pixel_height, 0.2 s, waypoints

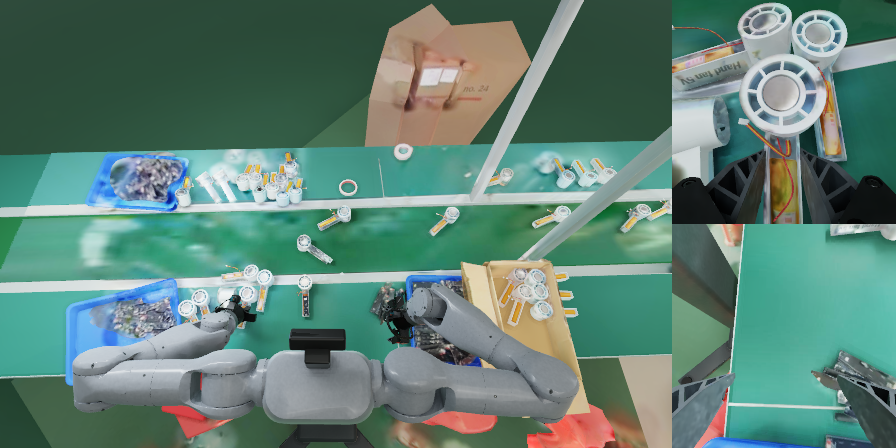R 176 1196 288, -38 93 -2, -4 0 100, 77. L -320 1299 380, 11 82 56, 98 -1 -19, 24. Camera 1347, 1 87 49, 100 -1 0

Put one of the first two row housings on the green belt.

R388327151500500500501 L243305066501500500476
